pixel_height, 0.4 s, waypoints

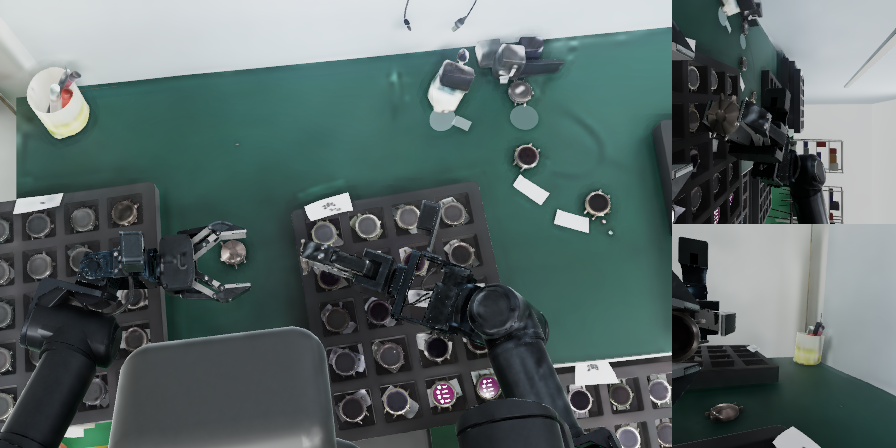R -34 1121 263, -93 12 34, 13 99 1, 39. L -132 1119 255, 99 7 11, 11 1 -99, 74. Camera 1245, 0 96 27, 100 0 0

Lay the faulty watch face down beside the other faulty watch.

R294252126499500510489 L259257126501499494501
